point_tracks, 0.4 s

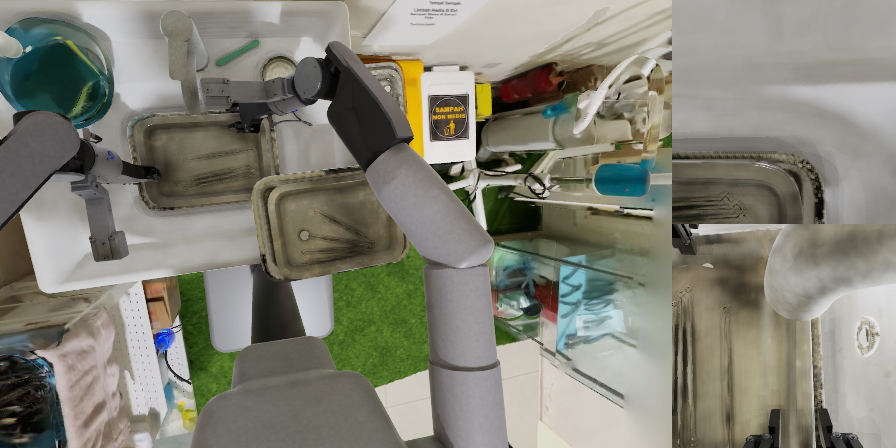R -213 -223 722, -74 2 67, -11 -99 -9, 28. L -386 -91 702, -8 1 100, -99 12 -8, 29. Camera 738, 22 16 -96
0: (268.4, 102.1, 0.641)
1: (234.9, 128.7, 0.724)
2: (231.8, 105.2, 0.720)
10: (112.0, 169.3, 0.582)
11: (132.5, 180.5, 0.700)
12: (157.7, 177.9, 0.704)

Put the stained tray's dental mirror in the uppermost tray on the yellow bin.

0: (275.0, 101.7, 0.622)
1: (240.1, 129.6, 0.705)
2: (236.9, 104.6, 0.701)
10: (106.1, 170.8, 0.556)
11: (128.5, 182.1, 0.674)
12: (155.0, 179.4, 0.678)
